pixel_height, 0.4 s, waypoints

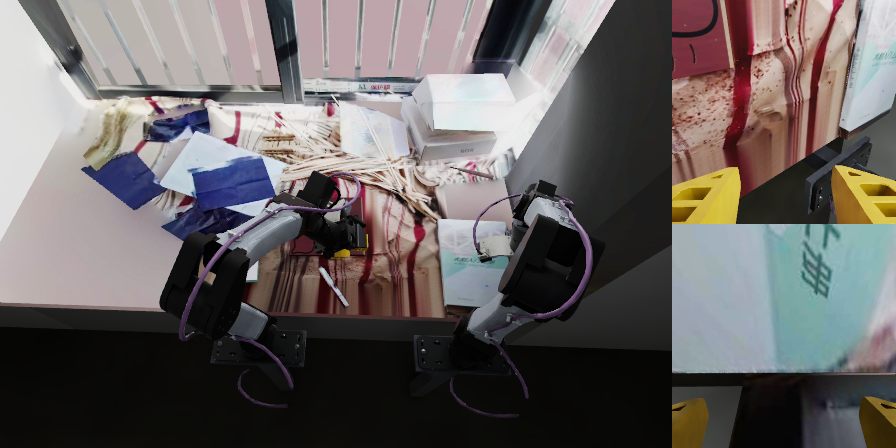R 450 855 395, 28 96 -7, 10 4 99, 74. L 42 800 407, 66 75 -1, 75 -66 0, 43. Camera 907, 0 86 51, 100 0 0

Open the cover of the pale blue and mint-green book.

R521259055503497497501 L355249108500500500499
